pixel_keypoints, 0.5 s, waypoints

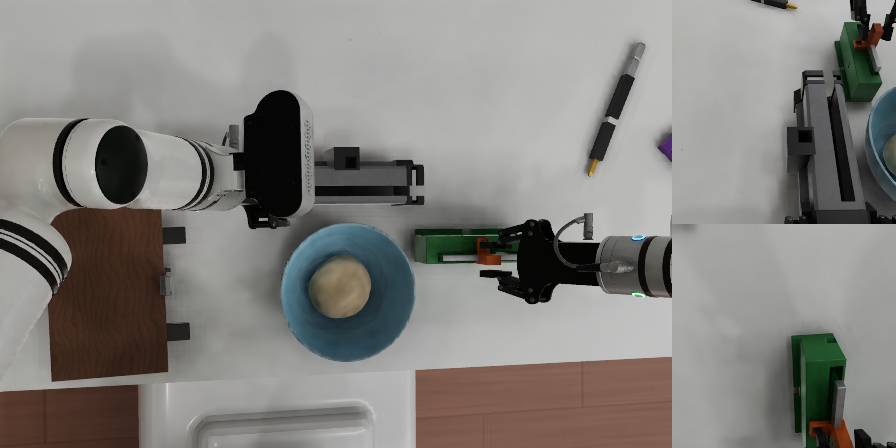R 178 40 837, -68 0 74, 1 100 1, 25. L -54 -41 788, 34 0 94, 2 100 0, 44. Camera 854, 22 1 -98

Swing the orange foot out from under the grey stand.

R773561482671520484672587484 L388450416462465420461435419
